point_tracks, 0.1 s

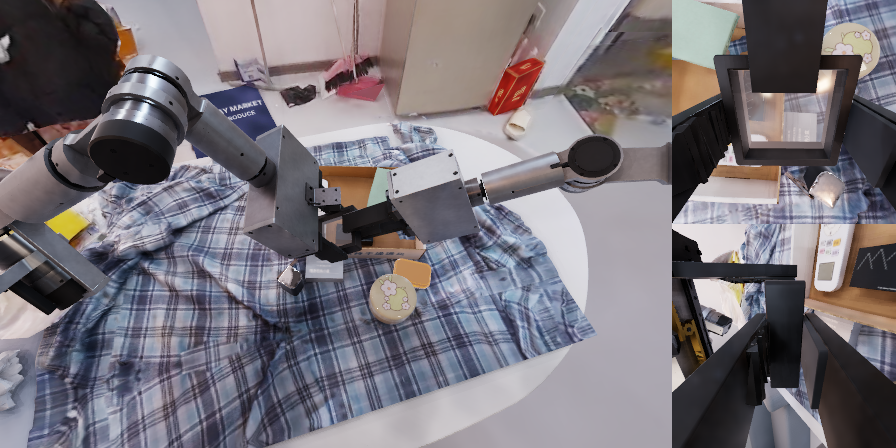R 30 4 482, -87 26 42, 50 43 75, 19. L -2 12 492, 50 43 75, 2 86 -50, 70. Base. Head 0 60. Camera 537, 0 -50 -86
0: (435.6, 203.7, 0.432)
1: (350.0, 220.9, 0.467)
2: (361.7, 232.0, 0.497)
10: (286.4, 192.8, 0.401)
11: (335.3, 258.6, 0.469)
12: (334.1, 207.4, 0.514)
base: (0.000, 0.000, 0.000)
head: (0.000, 1.048)

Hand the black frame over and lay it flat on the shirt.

0: (435.6, 203.7, 0.432)
1: (351.0, 221.9, 0.470)
2: (360.8, 231.2, 0.495)
10: (286.4, 192.8, 0.401)
11: (335.3, 259.4, 0.468)
12: (334.1, 206.8, 0.515)
